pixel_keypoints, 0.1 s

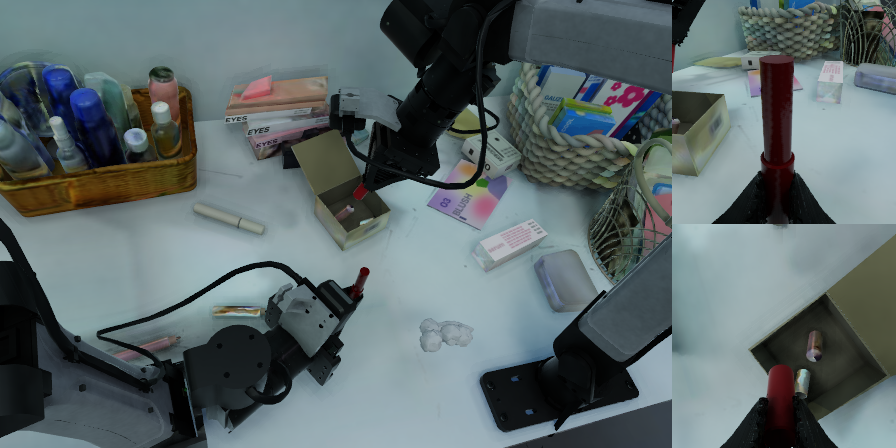R 47 -57 603, -47 58 67, 3 -75 67, 14. L 18 90 569, 70 -47 53, 68 66 -32, 13. Camera 574, 13 -57 -81

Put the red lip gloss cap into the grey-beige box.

R583335539524442528522427513 L437706513519623513509606507
